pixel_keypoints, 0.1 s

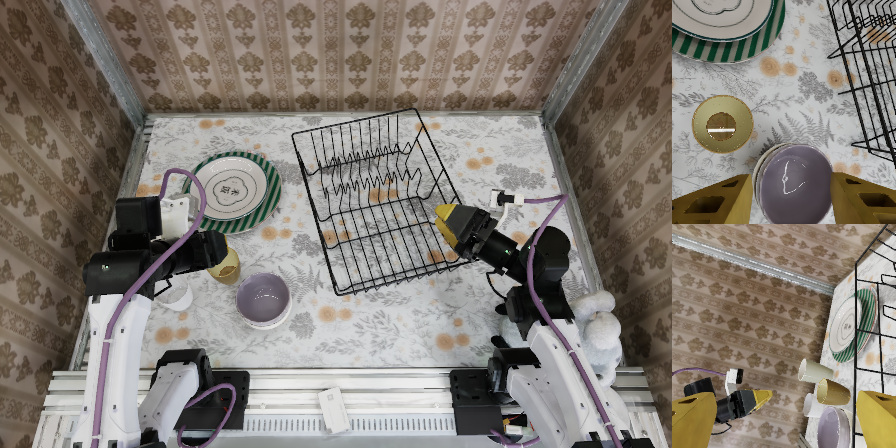R 190 -12 821, -79 -52 31, 21 25 95, 72. L -231 42 841, 33 -10 94, 92 -18 -34, 35. Camera 992, 0 -49 -87

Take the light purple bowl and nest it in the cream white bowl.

done
